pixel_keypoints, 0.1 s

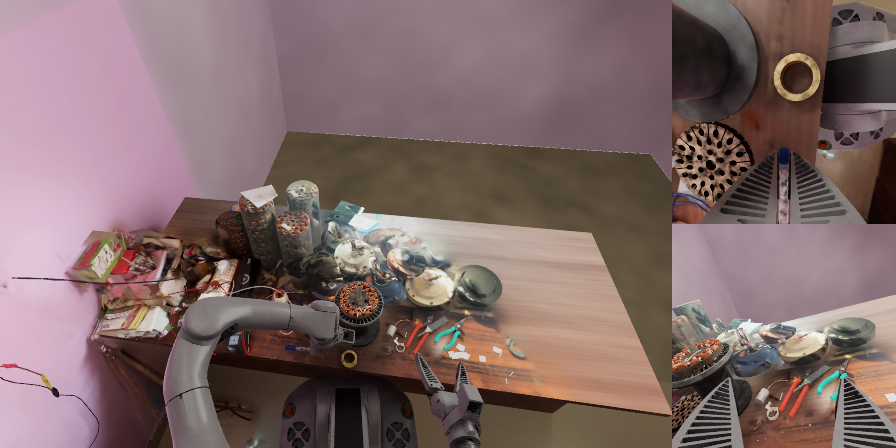R 295 393 1021, 1 -45 89, 97 24 11, 119. L -48 428 1217, -5 54 84, -9 83 -55, 11. Camera 1221, -2 -68 -73

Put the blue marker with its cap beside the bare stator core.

L490676501488695504489686499
